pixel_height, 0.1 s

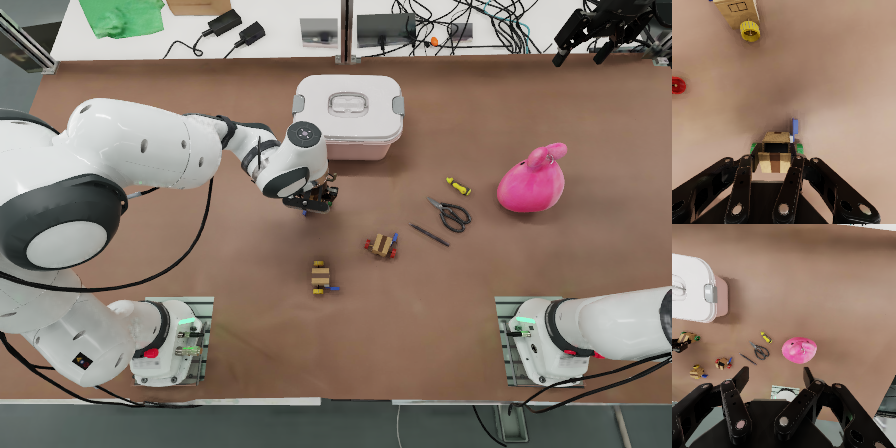R 495 504 521, -2 99 -13, 99 3 11, 84. L -74 880 379, 0 100 0, -98 0 19, 44. Camera 932, -1 95 32, 100 1 0

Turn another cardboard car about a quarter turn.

R577064428500500500501 L316199060500500500461
